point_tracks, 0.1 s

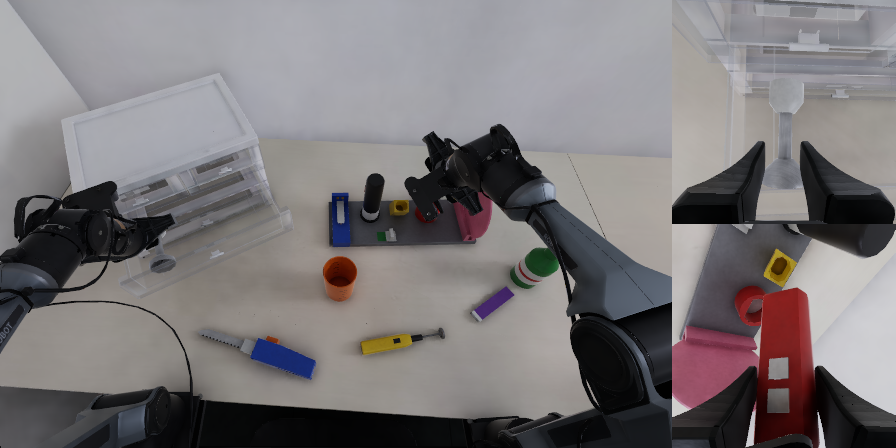R 212 -90 651, 7 -2 100, -52 -85 2, 43. L -364 32 615, -18 11 98, 88 -42 21, 27. Camera 709, 1 -53 -85
0: (460.8, 169.9, 0.531)
1: (450.5, 192.5, 0.650)
2: (433.8, 165.5, 0.652)
10: (111.8, 236.5, 0.498)
11: (155.4, 235.6, 0.620)
12: (130.4, 246.4, 0.610)

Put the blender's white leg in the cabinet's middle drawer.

0: (455.2, 174.6, 0.556)
1: (445.4, 182.7, 0.674)
2: (438.6, 175.8, 0.675)
10: (107.3, 233.4, 0.484)
11: (153.8, 232.9, 0.607)
12: (128.0, 243.7, 0.597)
